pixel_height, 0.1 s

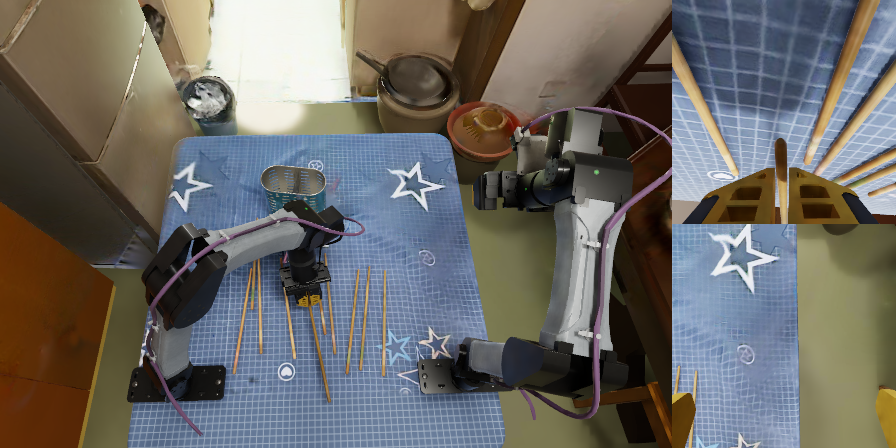R 325 619 394, -1 89 46, 100 0 1, 93. L -55 872 271, 7 91 -41, 97 3 23, 3. Camera 920, 1 88 47, 100 -1 0

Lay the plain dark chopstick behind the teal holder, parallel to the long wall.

L308297063502500497497
